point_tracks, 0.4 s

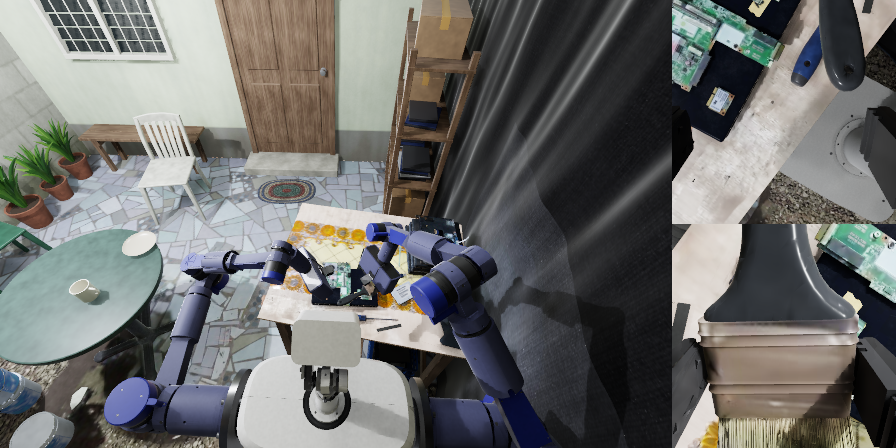R 122 229 1047, -20 73 65, -50 -65 57, 44. L -33 199 952, 36 50 79, 44 66 -61, 55. Camera 1096, 0 -67 -74
0: (380.1, 266.5, 0.969)
1: (375.1, 294.7, 1.029)
2: (365.0, 280.8, 1.066)
10: (309.9, 271.4, 0.858)
11: (330.7, 294.2, 0.929)
12: (321.1, 276.0, 0.975)

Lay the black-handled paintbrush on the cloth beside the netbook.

0: (376.9, 263.8, 0.973)
1: (367.6, 287.1, 1.045)
2: (365.1, 282.6, 1.057)
10: (314.2, 269.5, 0.853)
11: (335.2, 292.8, 0.923)
12: (326.7, 273.9, 0.970)
